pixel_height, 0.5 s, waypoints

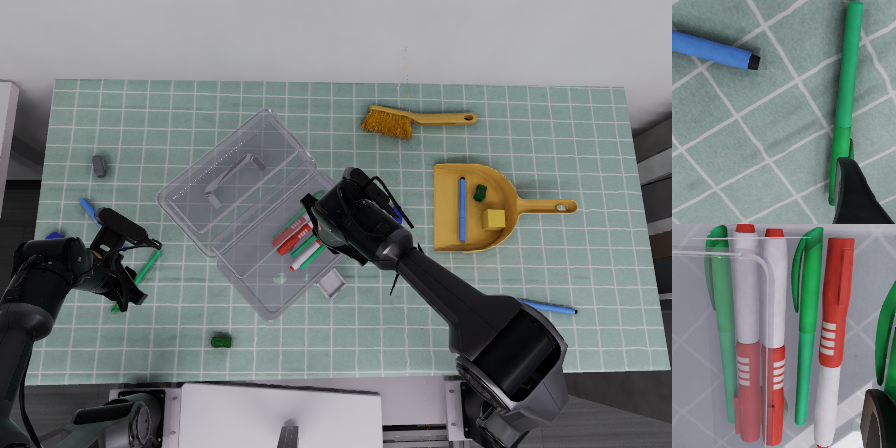R 42 776 144, -2 100 0, 70 2 -72, 11. L -316 786 72, -2 100 0, 85 1 -53, 23. Camera 868, 6 98 21, 100 -6 0

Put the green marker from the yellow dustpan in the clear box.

R332237096500501499489 L122280076499500498499
